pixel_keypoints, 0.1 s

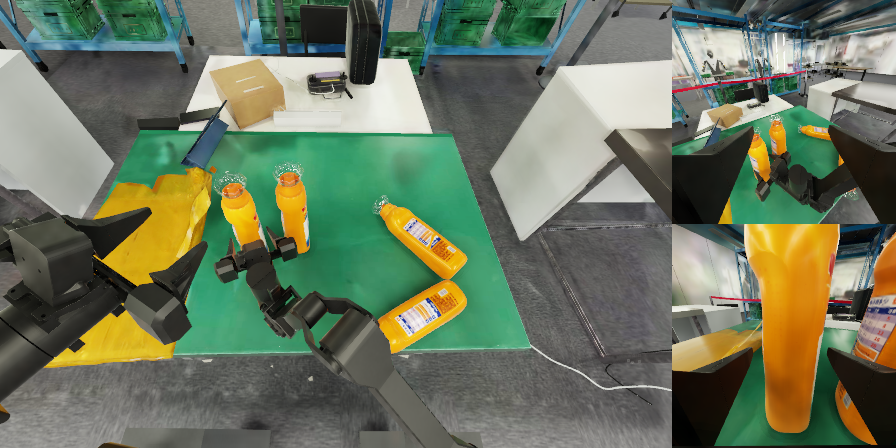R -211 32 744, -41 -73 55, 91 -32 26, 86. L -194 10 350, 48 -60 64, 87 44 -24, 86. Camera 762, 3 -57 -82

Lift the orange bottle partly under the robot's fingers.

R432586489394538487439514491 L225634501371545499302483502
